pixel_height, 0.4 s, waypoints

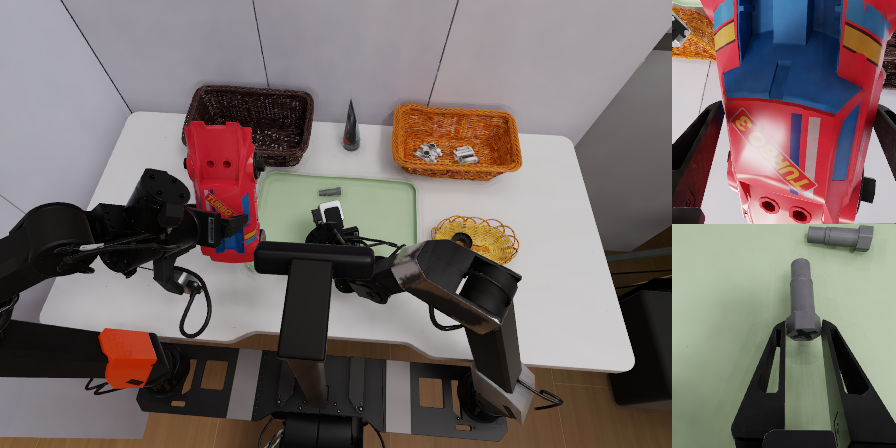R -16 754 419, -22 50 83, 97 0 26, 20. L -189 556 331, 34 67 66, -94 18 29, 90. Camera 799, 0 87 49, 100 -1 0

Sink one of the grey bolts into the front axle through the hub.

R323221088528465480484 L219213243500500500460
